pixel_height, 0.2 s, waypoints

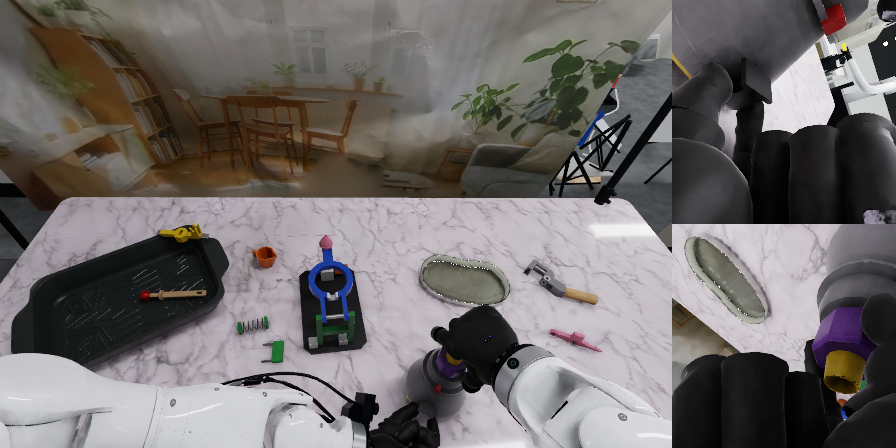R 199 563 234, -6 100 2, 16 3 -99, 38, tips -21 -123 188, -9 -179 199, -24 -135 99, -2 -129 88, 10 -129 84. L 154 679 180, 45 50 74, 86 0 -52, 14, tips -6 143 195, 2 159 183, -23 135 90, -9 132 79, 7 126 76. Camera 705, 0 73 68, 100 -1 0

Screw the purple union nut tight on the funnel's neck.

R460359141501514500489t499500500i500500500r500500500 L424418026500500500487t500500500
